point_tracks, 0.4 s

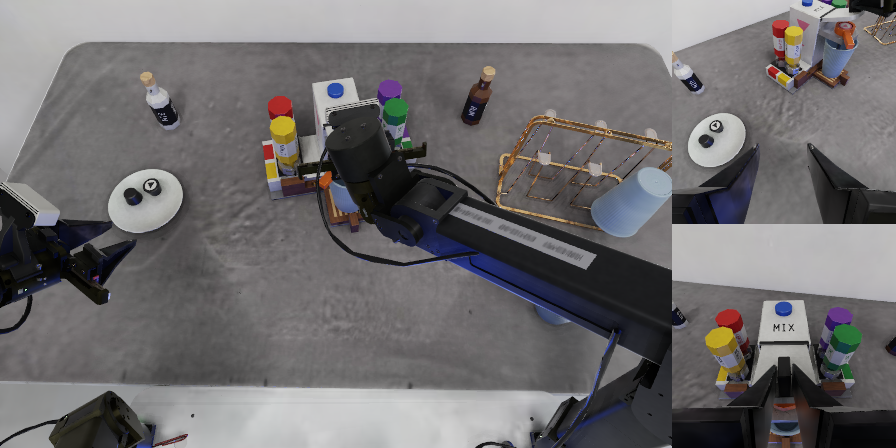R 23 -124 643, -16 -54 83, 98 -15 9, 11. L -285 17 559, 46 -30 84, 82 50 -27, 43. Camera 726, -1 -46 -89
0: (369.8, 176.5, 0.544)
1: (341.3, 141.4, 0.642)
2: (362.1, 138.5, 0.645)
10: (13.1, 274.0, 0.459)
11: (131.2, 250.1, 0.550)
12: (97.7, 224.8, 0.568)

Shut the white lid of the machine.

0: (369.9, 186.4, 0.555)
1: (345.9, 153.6, 0.656)
2: (358.9, 151.6, 0.658)
10: (13.1, 274.1, 0.459)
11: (131.2, 250.3, 0.551)
12: (97.6, 225.0, 0.568)
